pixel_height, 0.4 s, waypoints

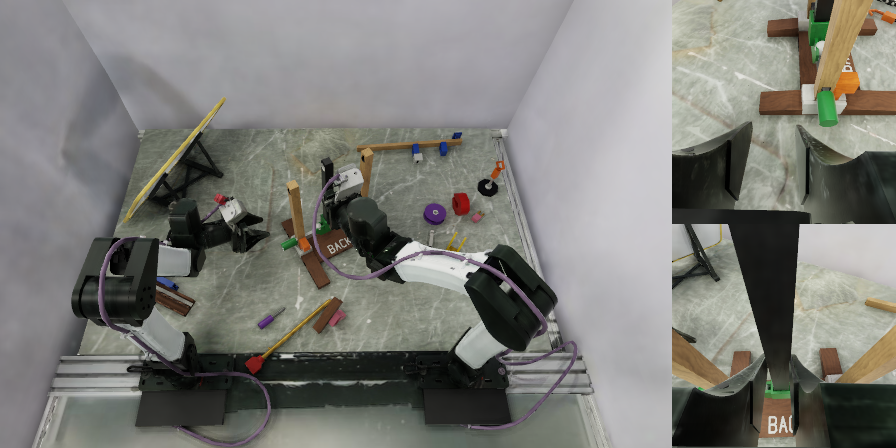R -5 778 537, -45 17 88, 89 0 46, 20. L -175 874 515, 86 19 48, 48 3 -87, 42. Camera 963, 1 86 51, 100 -1 0

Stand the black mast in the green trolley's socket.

R329197193502494500480 L261227089500500500501
